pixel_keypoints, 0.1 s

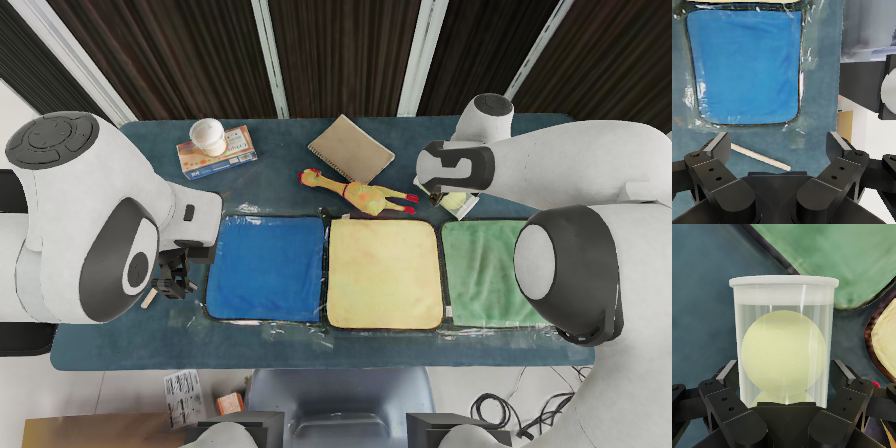R 289 -83 957, 1 41 91, -72 64 -28, 80. L -231 58 593, -1 39 92, -3 92 -39, 85. Camera 877, -1 -41 -91

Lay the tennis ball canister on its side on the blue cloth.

R621416503619436502596471502
